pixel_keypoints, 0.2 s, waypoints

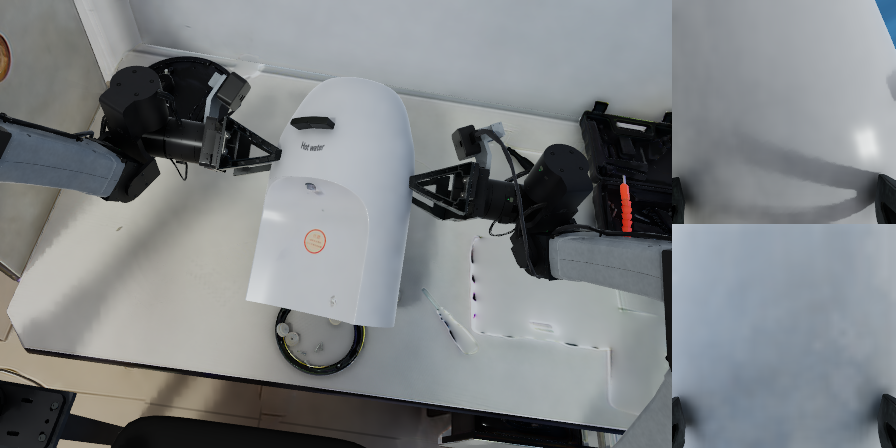R 108 -52 659, -99 -16 0, -1 5 100, 95. L -86 -94 655, 98 17 5, 4 4 -100, 95. Camera 720, 11 -46 -88

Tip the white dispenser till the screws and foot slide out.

R646437483572419464553428463 L372361484450384465462402464
